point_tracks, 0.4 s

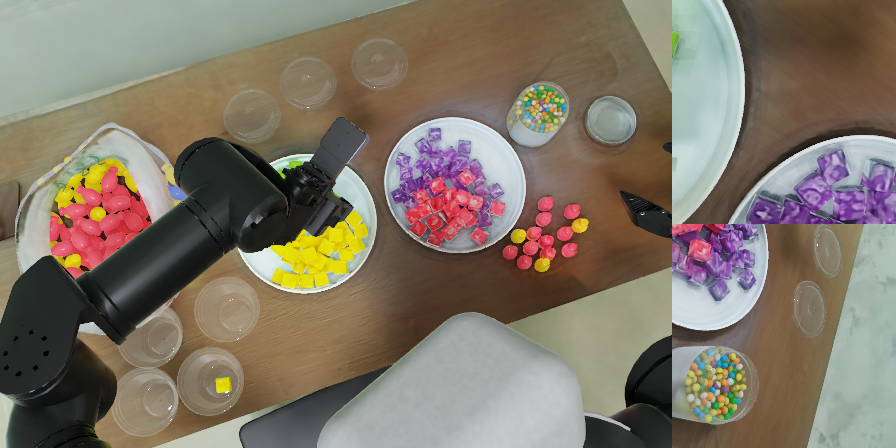R 416 -78 945, -58 -43 69, 72 -67 18, 92. L -2 -42 1078, 26 -9 96, 77 62 -14, 19. Camera 1105, 0 -23 -97
0: (721.4, 202.9, 0.862)
1: (610.9, 194.3, 0.935)
2: (662.8, 140.9, 0.955)
10: (312.6, 202.4, 0.962)
11: (344.3, 205.2, 1.075)
12: (325.1, 189.9, 1.080)

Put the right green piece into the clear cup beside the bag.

10: (309.6, 202.8, 0.959)
11: (340.6, 204.7, 1.072)
12: (324.0, 191.2, 1.077)
